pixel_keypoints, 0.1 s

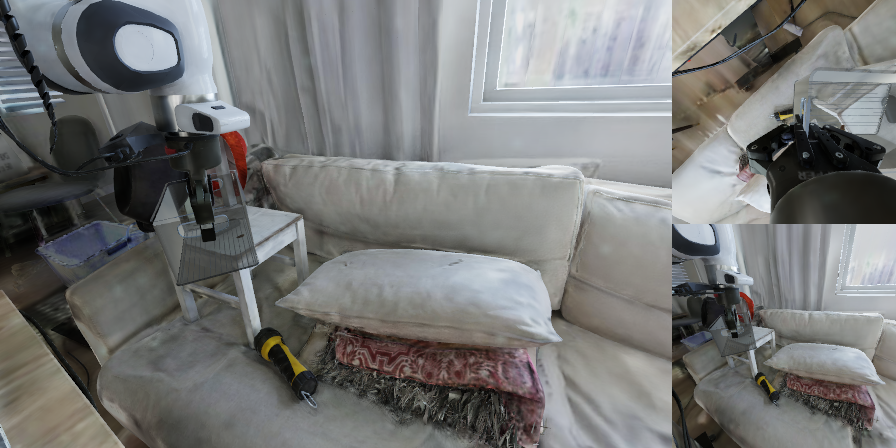R -213 15 565, -1 91 42, -34 -40 85, 5. Camera 655, -8 -89 -45

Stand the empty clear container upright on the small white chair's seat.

R369396560380500563382493555
